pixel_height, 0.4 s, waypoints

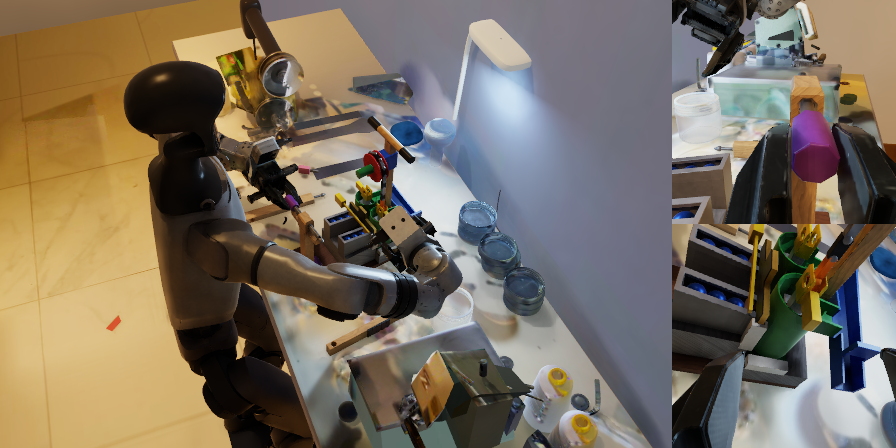R 112 869 757, -27 44 85, 77 -43 47, 59. L -81 877 833, 52 -10 -85, -85 0 -53, 16. Camera 1028, 0 75 67, 100 0 0

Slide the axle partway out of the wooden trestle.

R399232159499501499501 L288199151500500500493
